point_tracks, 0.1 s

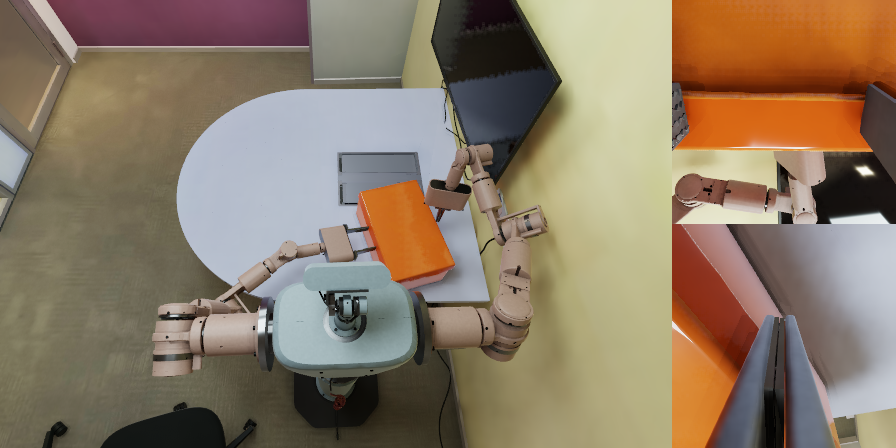R 407 -25 1439, -2 60 80, 98 18 -12, 0. L 128 57 1409, 95 -17 27, -28 -85 45, 81. Camera 1413, 1 -47 -88
0: (446.1, 198.1, 1.343)
1: (435.8, 217.4, 1.440)
2: (440.8, 218.3, 1.438)
10: (339.7, 244.3, 1.376)
11: (364.8, 227.6, 1.431)
12: (373.0, 250.2, 1.386)

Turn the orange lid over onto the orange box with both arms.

0: (444.3, 198.8, 1.344)
1: (433.6, 218.2, 1.440)
2: (438.7, 219.1, 1.438)
10: (340.3, 244.2, 1.377)
11: (365.3, 227.3, 1.431)
12: (373.7, 250.0, 1.385)
